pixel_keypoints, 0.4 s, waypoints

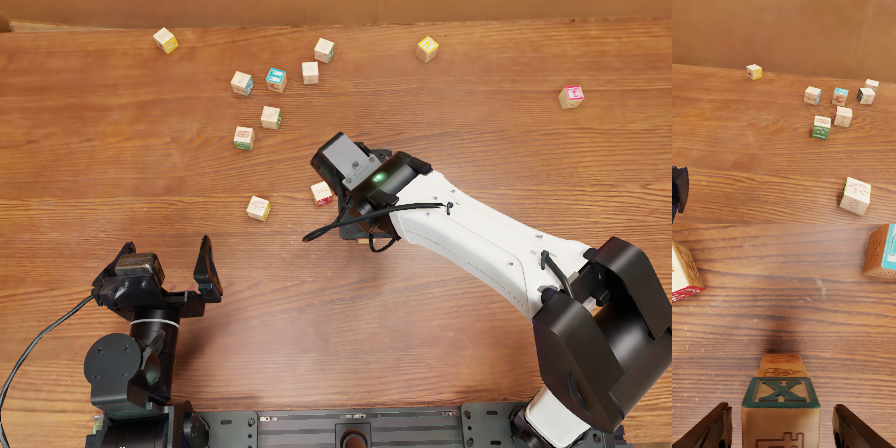R 53 -7 750, 1 8 100, 100 -3 0, 48. L -228 33 638, -4 -88 47, 100 -7 -6, 96. Camera 790, 0 -32 -95

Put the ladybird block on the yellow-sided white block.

R546461422511479435566476435 L333608482397513540323506533
